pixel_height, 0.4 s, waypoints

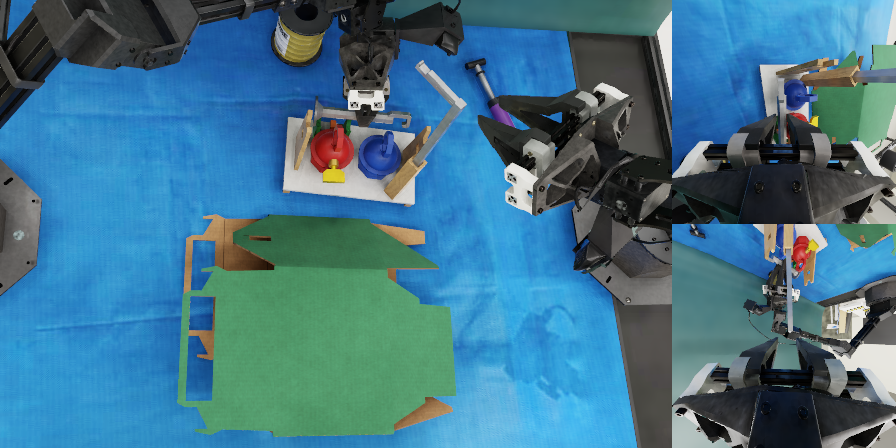R 295 568 309, -56 56 61, -74 0 -68, 27. L 216 809 426, 22 87 -43, -12 -41 -90, 13. Camera 892, 20 93 30, 98 -21 0

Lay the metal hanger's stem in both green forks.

R502118325500500500501 L363122067502500517487
